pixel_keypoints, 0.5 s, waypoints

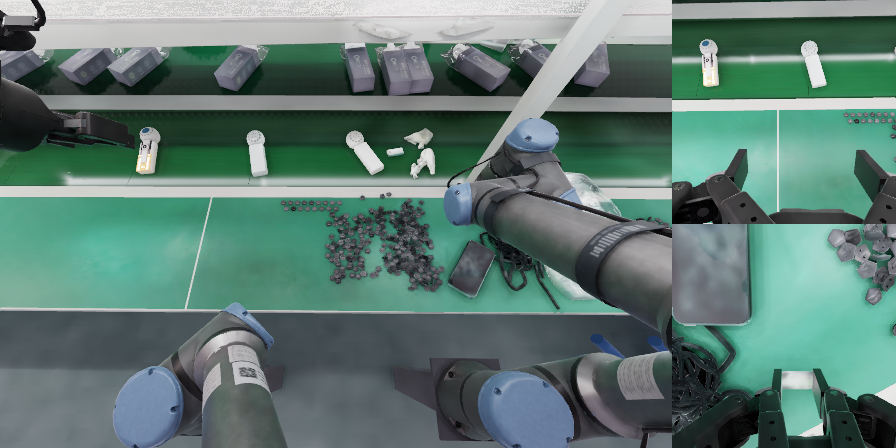R 373 -30 795, 2 44 90, -83 -49 25, 27. L -359 -126 433, 1 -6 100, 100 2 -1, 88. Camera 761, -1 -44 -90

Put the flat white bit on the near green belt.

R599403556589444553584439544
